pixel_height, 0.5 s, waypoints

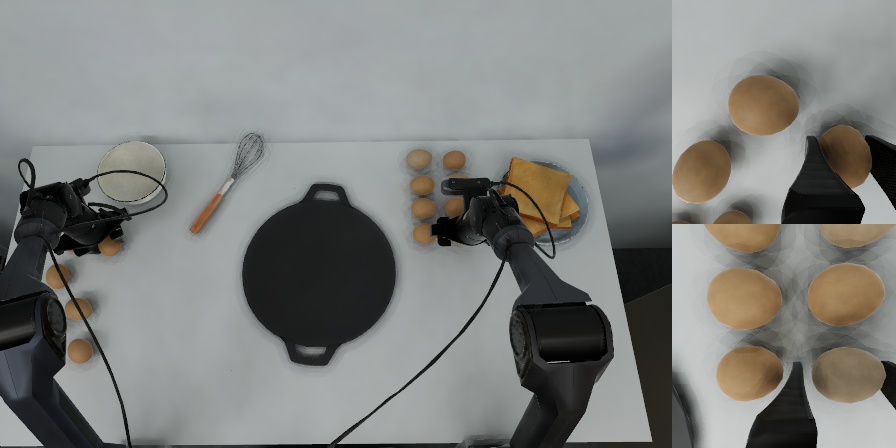R 234 962 351, 1 98 19, 100 -1 1, 64. L -461 961 341, -2 100 5, 88 -1 48, 41. Camera 985, -1 93 36, 100 1 0

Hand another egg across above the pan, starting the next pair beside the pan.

R432228122502532533499 L140238098520511475495
